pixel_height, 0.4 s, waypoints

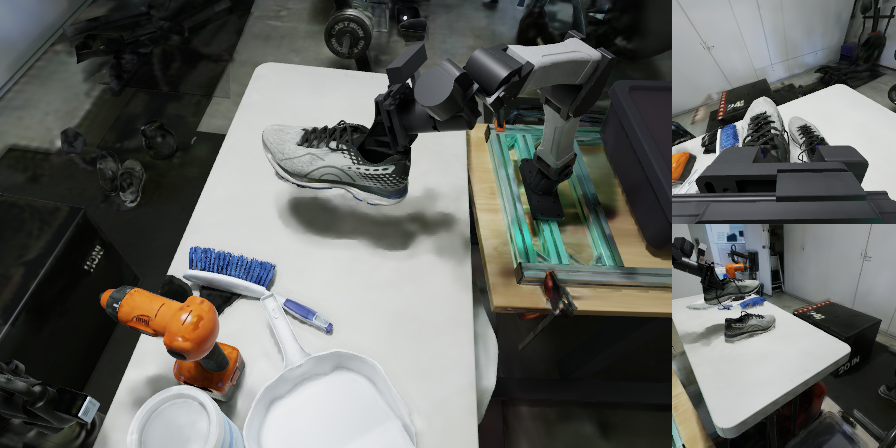R 68 551 580, -80 44 40, 49 13 86, 20. Camera 768, 1 81 58, 100 -1 0

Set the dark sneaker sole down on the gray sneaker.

R372132211501494494480
